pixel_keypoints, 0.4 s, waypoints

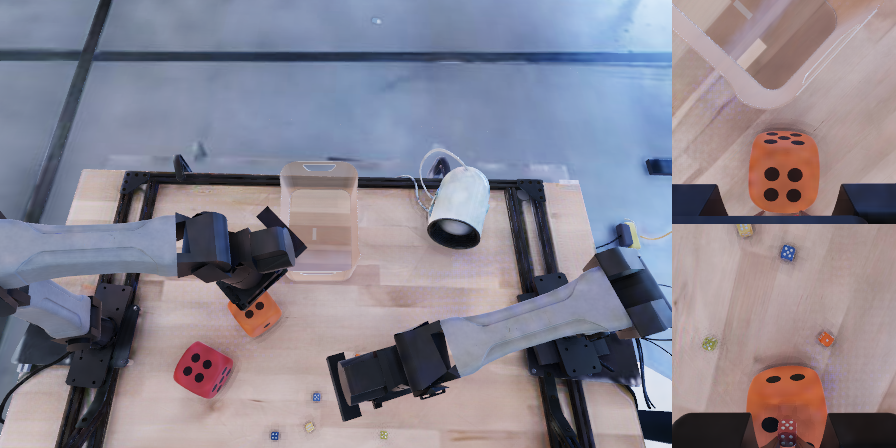R 121 258 731, -12 43 89, -28 -88 39, 10. L -166 133 752, 13 29 95, 68 67 -30, 28. Camera 884, 1 -40 -91

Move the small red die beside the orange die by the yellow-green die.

R583705517566728517562709512 L383595500419625499400593501
